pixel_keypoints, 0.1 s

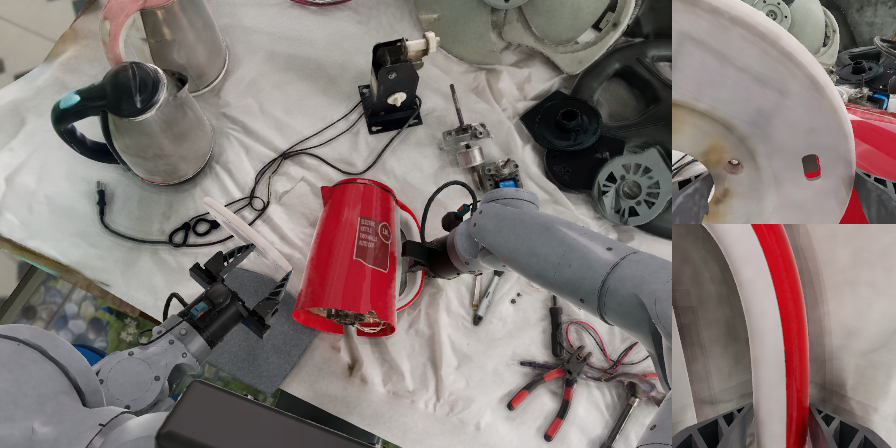R 141 83 944, -36 31 88, 93 25 29, 24. L -96 56 805, 61 -62 49, 77 60 -20, 64. Camera 942, 0 -31 -95

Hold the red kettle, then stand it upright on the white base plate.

R618544500575569504585573496 L378641500447569505425542495
